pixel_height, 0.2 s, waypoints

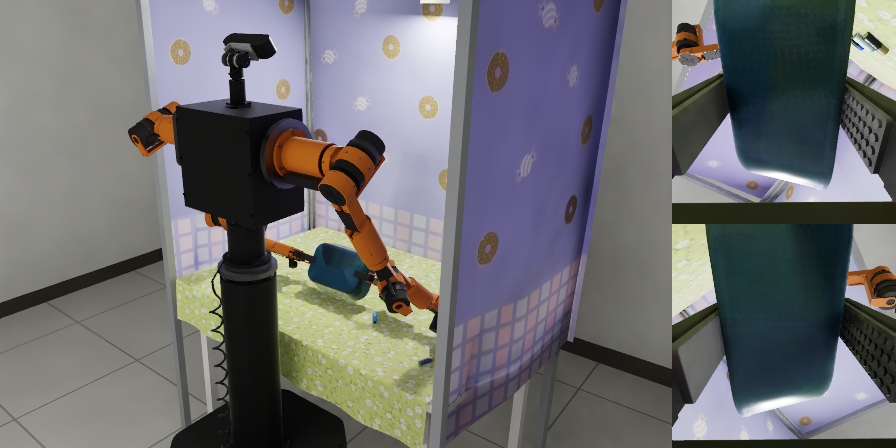R 85 830 1774, -77 1 64, -53 -55 -64, 60. L -60 832 1892, 77 0 -64, 54 55 64, 60. Camera 938, 0 34 94, 100 0 0

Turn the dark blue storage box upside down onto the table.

R362276108461500532496 L319262106462500533496
